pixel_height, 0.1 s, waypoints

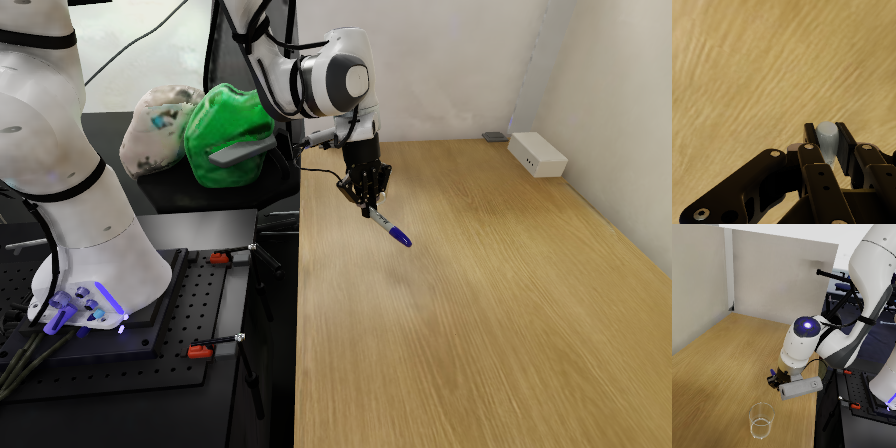R 69 458 608, 16 96 -22, 79 1 61, 19. Camera 529, 0 63 77, 100 1 0

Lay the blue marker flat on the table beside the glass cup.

R369226023494501493481
